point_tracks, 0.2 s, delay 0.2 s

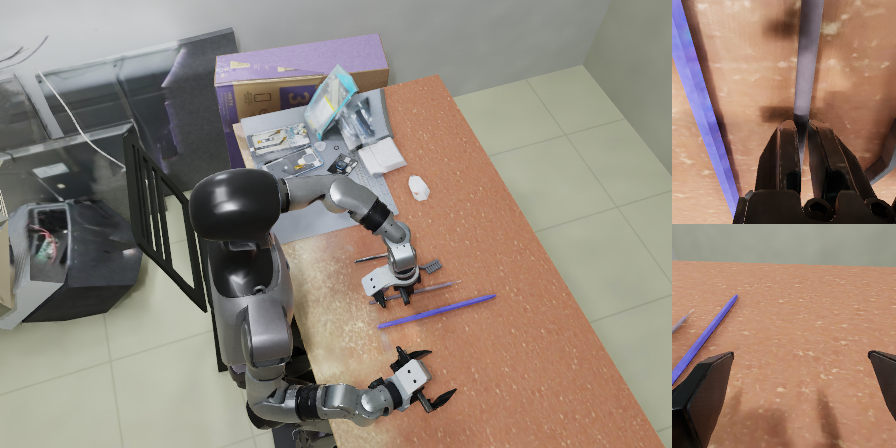R 201 290 1186, 84 -25 49, 48 75 -44, 81. L 160 156 1382, 14 52 84, -26 -80 54, 7. Camera 1262, 0 -54 -84
0: (390.5, 396.3, 1.127)
1: (424.9, 350.5, 1.208)
2: (454.0, 395.4, 1.164)
10: (403.9, 268.8, 1.280)
11: (404.6, 287.8, 1.389)
12: (408.4, 298.0, 1.374)

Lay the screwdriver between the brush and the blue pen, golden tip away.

0: (390.5, 396.2, 1.127)
1: (424.9, 350.4, 1.208)
2: (454.0, 395.3, 1.164)
10: (404.0, 269.2, 1.283)
11: (405.2, 289.5, 1.389)
12: (408.1, 297.1, 1.378)
